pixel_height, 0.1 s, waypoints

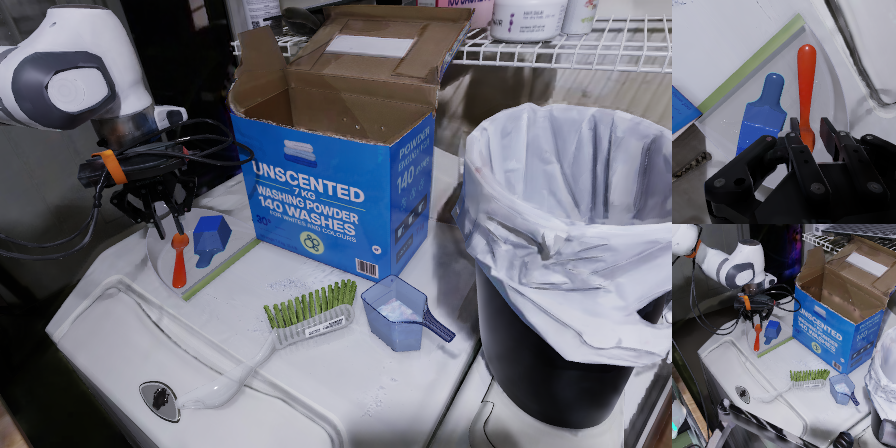R -321 373 556, 2 100 -1, -96 1 -30, 29. Camera 443, -4 57 82, 100 8 0

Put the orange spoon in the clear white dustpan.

R150196144501499502542
